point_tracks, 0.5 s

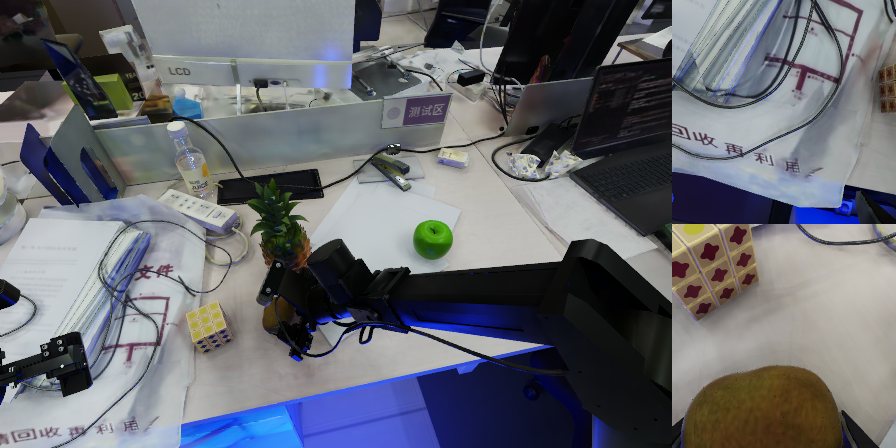R -98 163 613, -73 30 61, 23 -73 64, 66. L -349 183 394, -15 30 94, 93 -27 24, 87. Camera 603, 0 -65 -76
0: (329.6, 303.9, 0.540)
1: (273.3, 337.0, 0.586)
2: (289.2, 293.7, 0.641)
10: (-63.9, 402.2, 0.281)
11: (85.9, 364.5, 0.407)
12: (-19.6, 400.1, 0.381)

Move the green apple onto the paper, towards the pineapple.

0: (329.8, 304.1, 0.543)
1: (271.4, 342.6, 0.582)
2: (291.6, 288.8, 0.651)
10: (-64.1, 401.9, 0.281)
11: (86.2, 364.3, 0.407)
12: (-20.3, 400.1, 0.381)
